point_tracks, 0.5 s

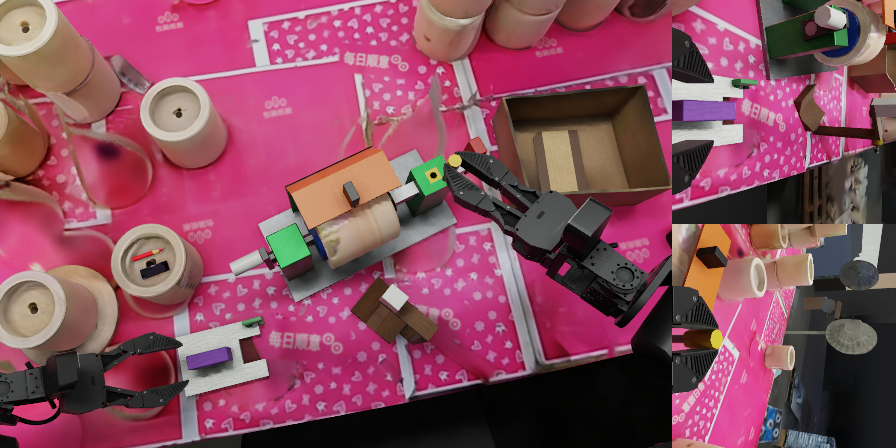R 172 -80 781, -69 -59 41, 69 -71 16, 19. L -255 227 891, 80 -5 60, 24 94 -25, 54. Camera 1021, 0 -25 -97
0: (528.3, 216.8, 0.732)
1: (448.1, 177.0, 0.778)
2: (466.2, 157.9, 0.784)
10: (99.7, 380.9, 0.819)
11: (182.1, 388.0, 0.882)
12: (174.3, 341.9, 0.900)

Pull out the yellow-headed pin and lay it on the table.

0: (519.4, 230.0, 0.748)
1: (439.1, 201.8, 0.805)
2: (445.3, 189.5, 0.804)
10: (99.7, 381.0, 0.819)
11: (182.1, 388.3, 0.882)
12: (174.2, 341.8, 0.900)
